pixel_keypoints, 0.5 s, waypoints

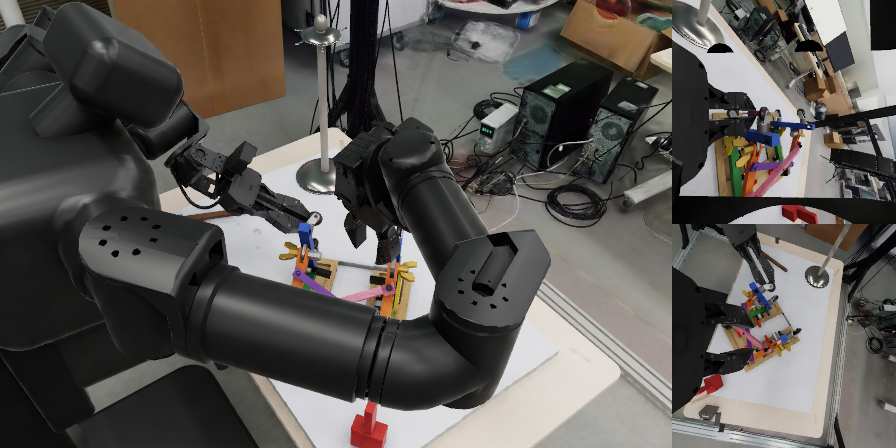R 59 41 997, 2 52 85, 74 57 -37, 42. L -63 -2 1189, 83 42 36, -21 84 -50, 11. Camera 977, 0 -72 -70

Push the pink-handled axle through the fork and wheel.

R542487490525525492555560490 L419453485466503499468491495
